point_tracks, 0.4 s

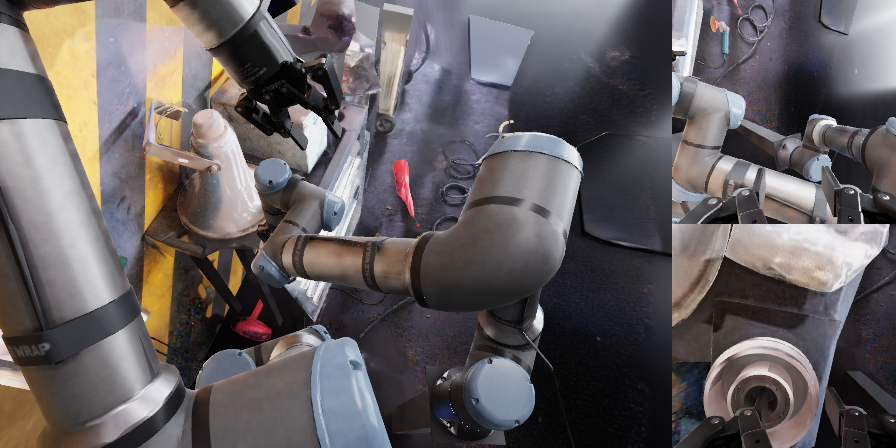R -131 62 979, 0 53 85, 100 3 -1, 55. L -23 -122 487, 50 52 69, 85 -16 -50, 53. Camera 1814, 0 -52 -85
0: (283.2, 223.6, 0.877)
1: (275.0, 246.1, 0.980)
2: (302.0, 246.9, 0.979)
10: (262.3, 62.8, 0.404)
11: (341.9, 127.5, 0.469)
12: (297.6, 142.9, 0.505)

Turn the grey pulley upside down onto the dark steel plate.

0: (280.8, 212.7, 0.835)
1: (272.6, 237.4, 0.938)
2: (300.7, 238.3, 0.937)
10: (262.5, 62.8, 0.404)
11: (342.0, 127.4, 0.469)
12: (297.6, 142.8, 0.505)
